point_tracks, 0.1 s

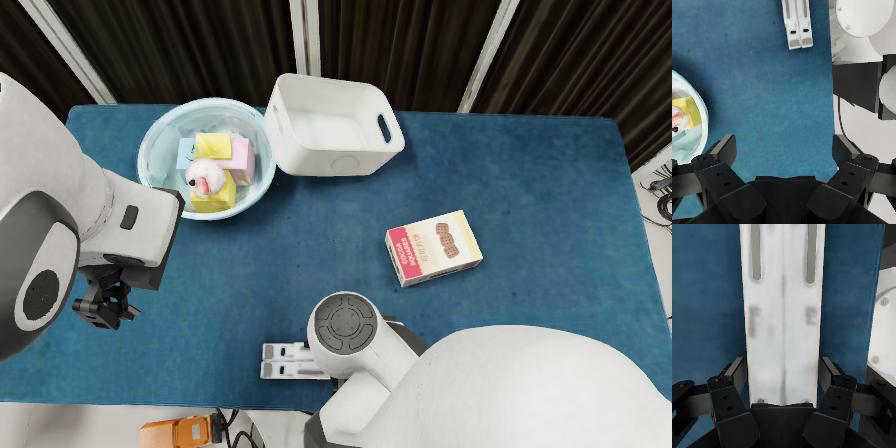R 8 234 815, -1 39 92, -1 92 -39, 63. L -232 60 568, -1 40 92, -15 90 -40, 85. Camera 859, 1 -38 -92
0: (341.9, 350.1, 0.704)
1: (340.9, 335.5, 0.831)
2: (340.4, 385.6, 0.798)
10: (97.7, 236.9, 0.458)
11: (128.0, 317.6, 0.547)
12: (155.8, 234.4, 0.588)

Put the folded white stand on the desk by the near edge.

0: (342.0, 347.2, 0.679)
1: (341.0, 326.2, 0.810)
2: (340.3, 391.2, 0.770)
10: (88.3, 233.1, 0.462)
11: (111.3, 311.4, 0.552)
12: (155.5, 233.3, 0.592)
